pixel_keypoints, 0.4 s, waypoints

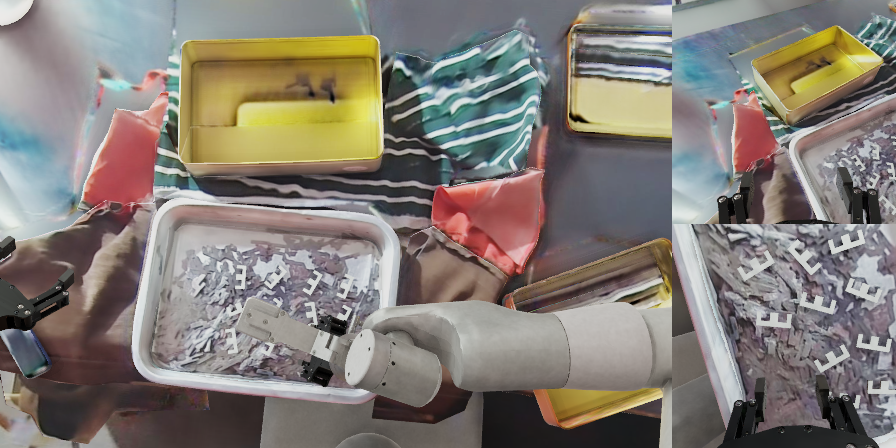R -31 169 924, -36 8 93, 31 -93 20, 43. L -328 46 730, 39 -60 70, 89 45 -11, 71. Camera 1000, 0 -21 -98

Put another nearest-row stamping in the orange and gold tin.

R465701502429714504451648503
